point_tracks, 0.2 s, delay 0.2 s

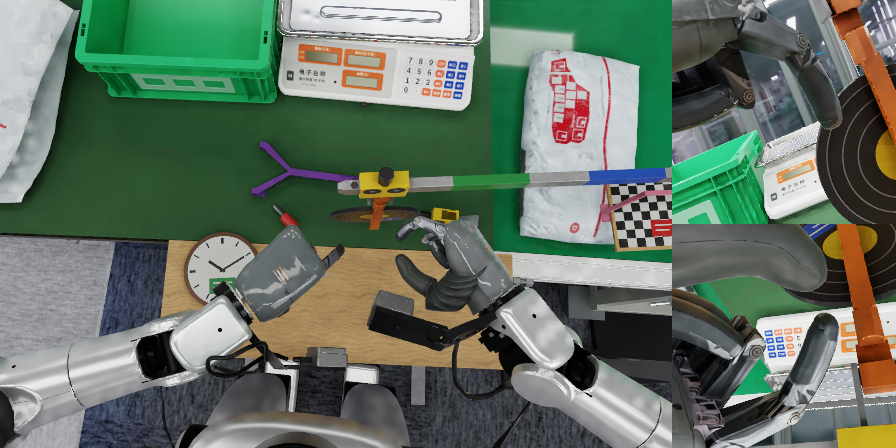R 80 31 679, -59 -6 80, 3 -100 -5, 16, tips 64 142 99, 66 139 130, 26 100 80, 22 99 84, 8 124 87. L -24 56 749, 32 -34 88, -67 57 47, 67, tips 47 -113 134, 25 -157 151, -11 -109 87, -17 -112 85, -26 -133 88. Camera 908, 0 -20 -98
0: (476.4, 259.2, 0.582)
1: (399.4, 262.7, 0.680)
2: (400.6, 234.0, 0.678)
3: (0.064, 0.142, 0.099)
4: (0.066, 0.139, 0.130)
5: (0.026, 0.100, 0.080)
6: (0.022, 0.099, 0.084)
7: (0.008, 0.124, 0.087)
10: (283.2, 305.5, 0.643)
11: (298.5, 280.7, 0.770)
12: (339.9, 246.9, 0.729)
13: (0.047, -0.113, 0.134)
14: (0.025, -0.157, 0.151)
15: (-0.011, -0.109, 0.087)
16: (-0.017, -0.112, 0.085)
17: (-0.026, -0.133, 0.088)

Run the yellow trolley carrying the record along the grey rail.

0: (442.3, 240.0, 0.477)
1: (375.4, 228.0, 0.585)
2: (375.1, 209.8, 0.581)
3: (0.059, 0.148, 0.087)
4: (0.064, 0.132, 0.127)
10: (283.1, 305.4, 0.643)
11: (297.9, 281.2, 0.770)
12: (340.4, 246.3, 0.728)
13: (0.047, -0.114, 0.134)
